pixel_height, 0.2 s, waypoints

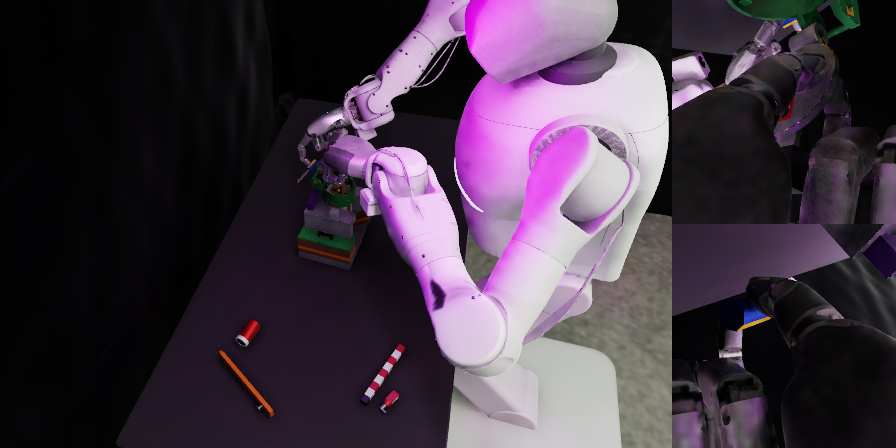R -61 881 1044, -27 82 -51, 83 -7 -55, 15, tips -45 -82 197, -44 -104 196, -28 -77 98, -6 -78 91, 12 -85 82. L -5 752 879, -37 83 41, -81 -51 29, 4, tips -41 90 190, -42 101 190, -26 79 99, -6 81 93, 13 87 83. Camera 994, 0 72 69, 100 0 0

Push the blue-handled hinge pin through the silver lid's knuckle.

R336149179499472509485t500500500 L334169242500500500496t500500500
